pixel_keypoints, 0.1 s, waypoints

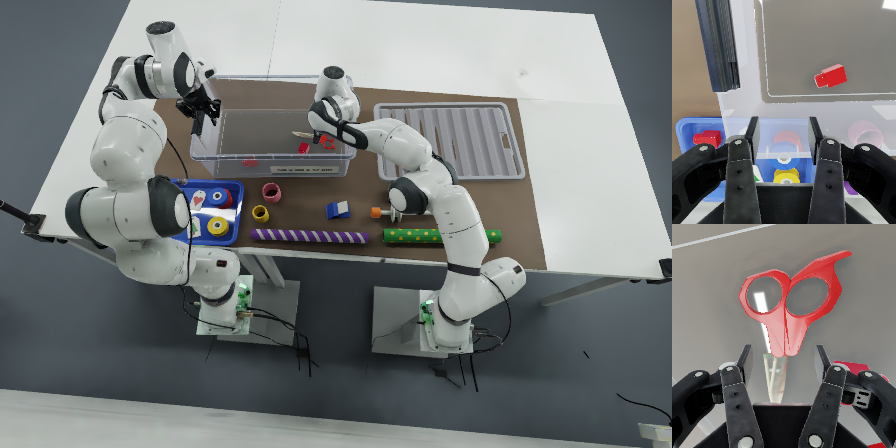R -78 -362 1397, -21 35 92, -18 91 -38, 59. L -431 -342 1142, -1 40 92, 100 1 1, 44. Camera 1171, 1 -39 -92

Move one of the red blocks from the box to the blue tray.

R487333478484352478480372481 L370312514393351514371351513
